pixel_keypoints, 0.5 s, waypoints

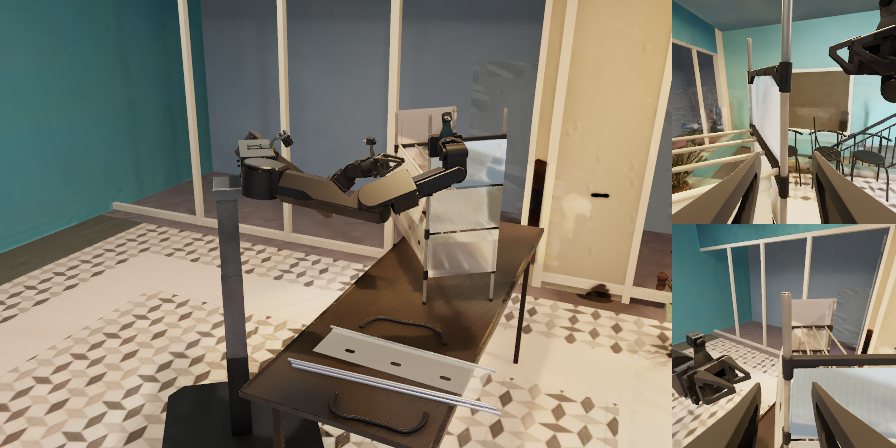R 325 -271 1893, -13 -38 92, 99 -8 10, 39. L 222 -215 2054, 92 -12 -39, -33 32 -89, 39. Base. Camera 1046, 0 -94 -34

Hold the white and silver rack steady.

R612388499591375499612373499 L531416500561412498565405502 B500500500
